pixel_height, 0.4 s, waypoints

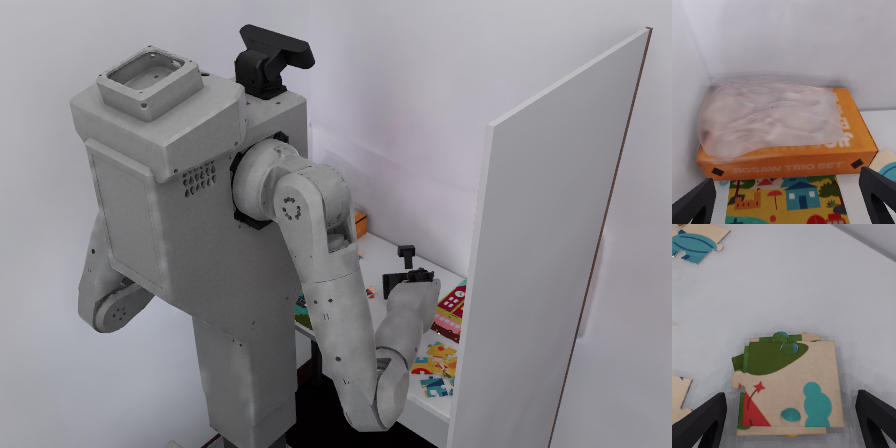R 176 1289 1589, -16 61 77, 98 5 16, 78. L -120 1154 1780, 60 35 72, 76 2 -65, 89. Camera 1307, 0 56 83, 100 0 0

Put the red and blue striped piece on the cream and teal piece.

R396282031500503500501 L294206150
